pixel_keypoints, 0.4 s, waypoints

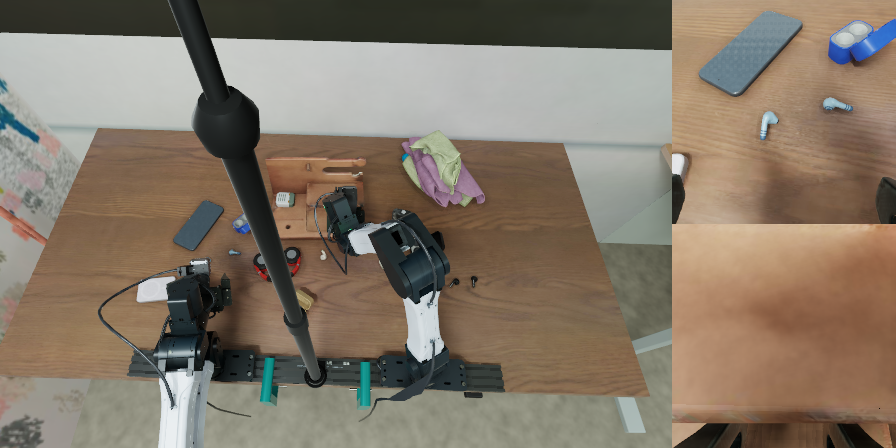R 26 -33 1127, 0 -33 94, 100 1 0, 35. L -323 136 942, -16 -44 89, 99 -5 15, 91. Camera 1001, 1 -49 -87

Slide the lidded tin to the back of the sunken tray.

R510501506499482505515481506 L361629500392580500346586500
